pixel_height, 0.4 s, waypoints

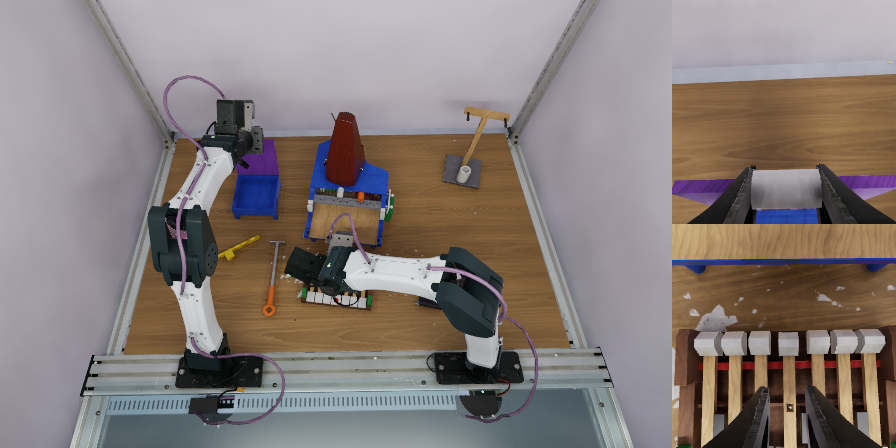R 0 884 376, 6 85 52, 99 1 -13, 19. L -238 778 715, 2 67 74, 100 -1 -2, 30. Camera 968, -1 87 50, 100 1 0

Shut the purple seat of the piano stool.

R338268084500500500499 L246162181498500501496
